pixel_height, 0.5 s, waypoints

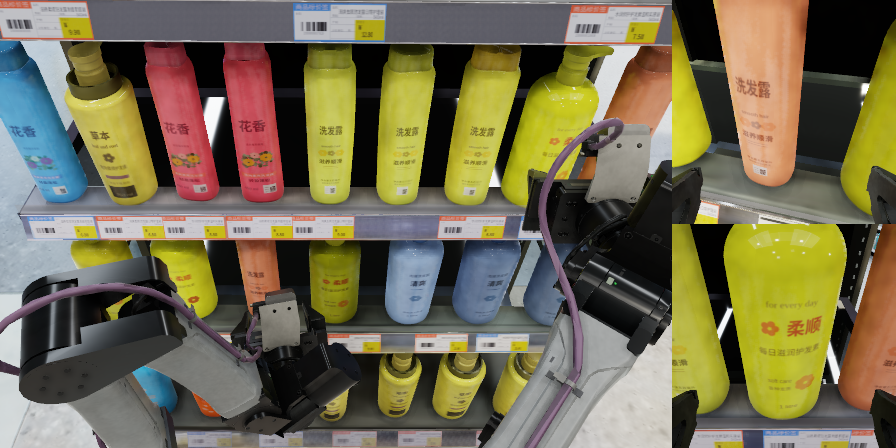R 287 420 484, 1 20 98, 100 -2 -1, 90. L -86 697 478, -20 20 96, 98 -3 21, 84. Camera 810, 1 72 69, 100 -1 0

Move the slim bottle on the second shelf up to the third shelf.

R571173390500499501500 L266310117502498503501
